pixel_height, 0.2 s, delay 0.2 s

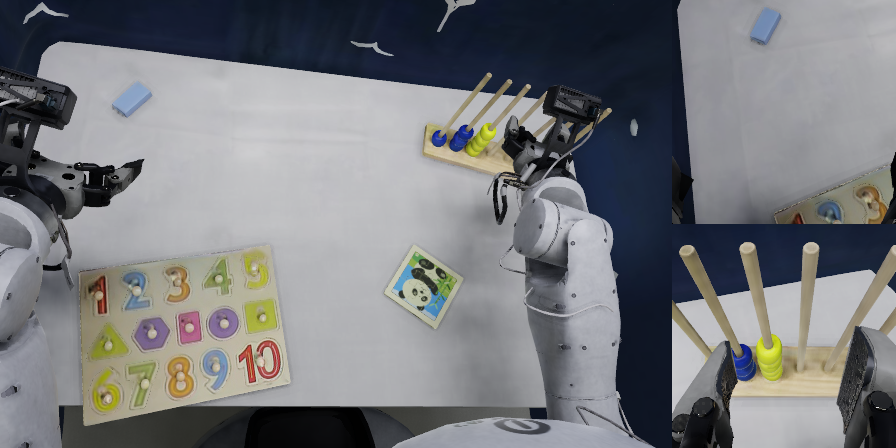R 458 661 444, 18 38 91, 98 1 -19, 62. L -180 608 305, 13 56 82, 98 3 -18, 120. Camera 850, 19 92 35, 98 -21 0

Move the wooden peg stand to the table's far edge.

R530113189500500500499
